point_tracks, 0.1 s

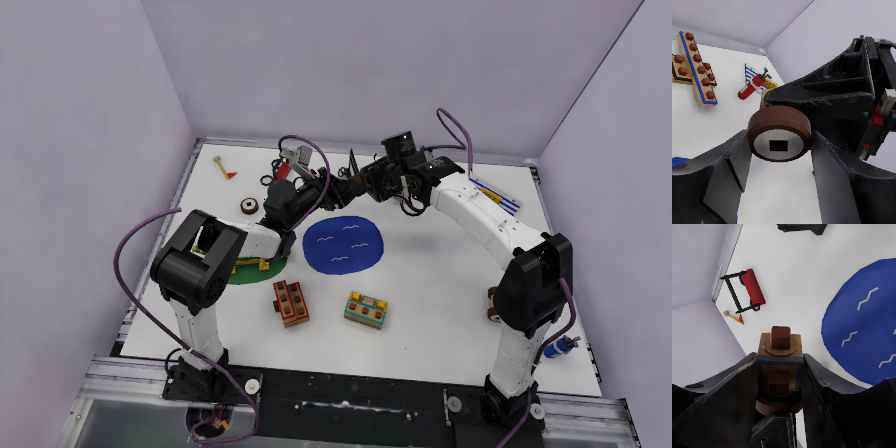R 76 -105 876, -22 -17 96, 41 88 25, 31. L 41 -91 867, 76 -58 29, 41 8 -91, 51. Camera 882, 3 -56 -83
0: (384.6, 183.7, 0.761)
1: (363.2, 170.9, 0.870)
2: (371.5, 190.1, 0.882)
10: (314.0, 214.7, 0.831)
11: (360.1, 185.8, 0.834)
12: (346.6, 186.2, 0.899)

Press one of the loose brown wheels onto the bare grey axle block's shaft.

0: (384.6, 183.5, 0.760)
1: (365.8, 176.7, 0.873)
2: (369.1, 184.2, 0.878)
10: (314.0, 214.6, 0.831)
11: (356.1, 185.8, 0.852)
12: (350.3, 186.0, 0.880)
